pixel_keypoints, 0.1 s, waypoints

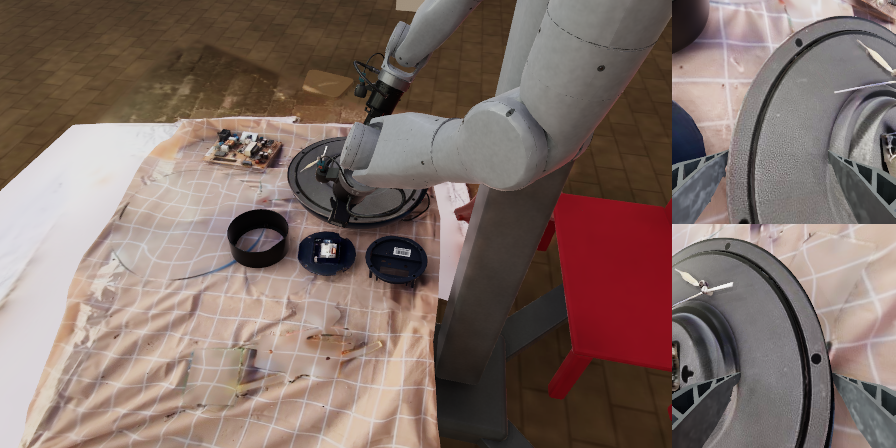R 68 -203 1215, -41 82 39, 15 -36 92, 75. L 12 -38 1041, -22 33 92, 26 -89 38, 76. Camera 752, 0 -71 -71

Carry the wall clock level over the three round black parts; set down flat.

R549309491524382492528372488 L521428498512434497502490501
